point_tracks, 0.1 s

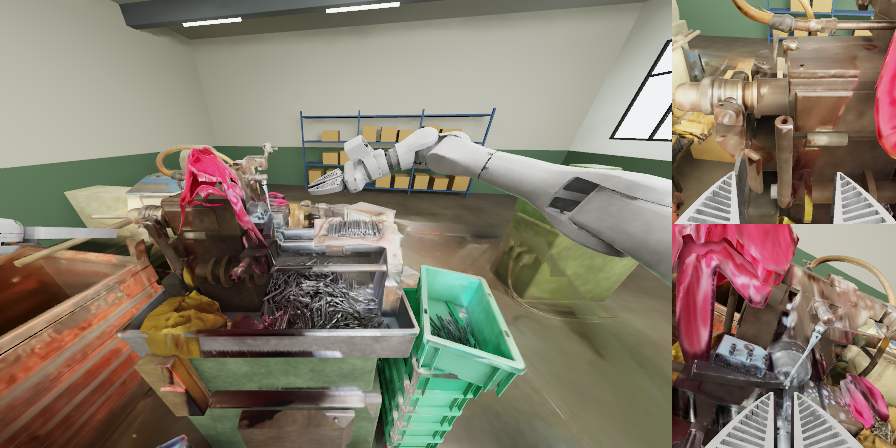R -73 -114 606, -90 26 34, 1 -79 62, 12. L -546 21 418, 1 6 100, 100 0 -1, 74. Base. Camera 359, 0 -89 -45
0: (347.9, 176.0, 0.565)
1: (313.1, 192.2, 0.596)
2: (313.9, 185.5, 0.616)
10: (-9.2, 232.6, 0.298)
11: (111.1, 233.3, 0.417)
12: (69.5, 233.3, 0.418)
base: (0.000, 0.000, 0.000)

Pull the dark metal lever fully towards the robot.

0: (347.9, 175.9, 0.565)
1: (313.0, 192.2, 0.596)
2: (313.9, 185.5, 0.617)
10: (-8.8, 232.6, 0.298)
11: (111.6, 233.4, 0.418)
12: (69.5, 233.3, 0.419)
base: (0.010, 0.000, 0.001)
